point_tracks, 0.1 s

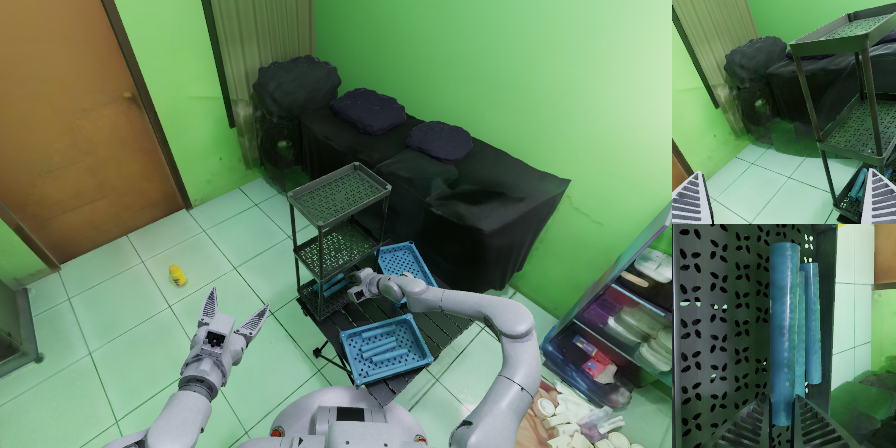R 53 225 1355, -44 8 90, -41 -91 -11, 15. L -224 178 798, 5 -44 90, 94 32 10, 119. Camera 1187, 2 -70 -72
0: (364.8, 282.8, 1.248)
1: (351.1, 284.6, 1.357)
2: (347.5, 276.7, 1.353)
10: (222.1, 338.1, 0.690)
11: (268.7, 308.9, 0.805)
12: (211.1, 291.4, 0.790)

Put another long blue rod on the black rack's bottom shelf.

0: (362.4, 281.9, 1.257)
1: (348.3, 282.3, 1.366)
2: (346.2, 277.8, 1.363)
